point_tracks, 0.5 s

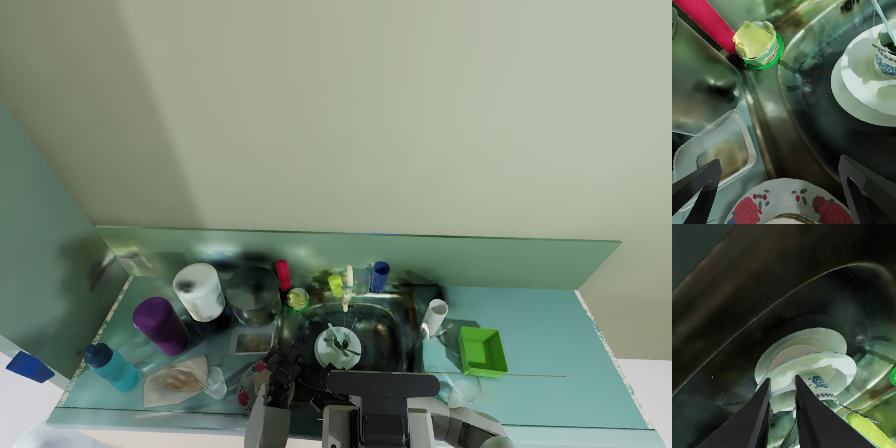R -13 555 1196, -12 38 92, -75 -64 17, 18. L -172 464 1194, 3 -13 99, 83 55 5, 89. Camera 1305, 1 -70 -71
0: (336.3, 381.0, 1.086)
1: (336.2, 383.3, 1.193)
2: (328.3, 375.7, 1.199)
10: (281.2, 373.7, 1.075)
11: (300.4, 362.5, 1.196)
12: (274.6, 346.2, 1.191)

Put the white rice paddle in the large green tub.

0: (339.9, 379.2, 1.084)
1: (337.8, 380.1, 1.192)
2: (333.7, 376.0, 1.196)
10: (281.3, 373.7, 1.075)
11: (300.4, 362.5, 1.196)
12: (274.7, 346.2, 1.191)
